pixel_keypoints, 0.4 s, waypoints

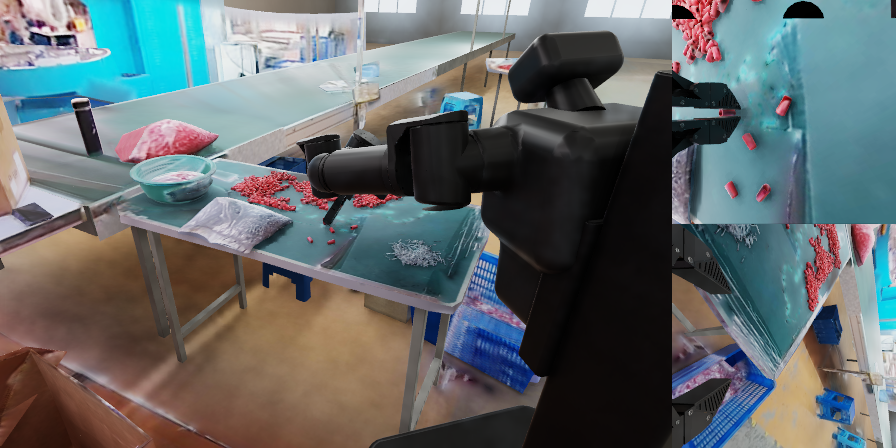R 516 -32 1188, -34 19 92, 91 -17 37, 108. L -23 -14 1321, -45 69 57, -37 44 -82, 10. Camera 635, 1 -88 -47

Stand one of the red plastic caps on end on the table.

L510452501490498497496489505
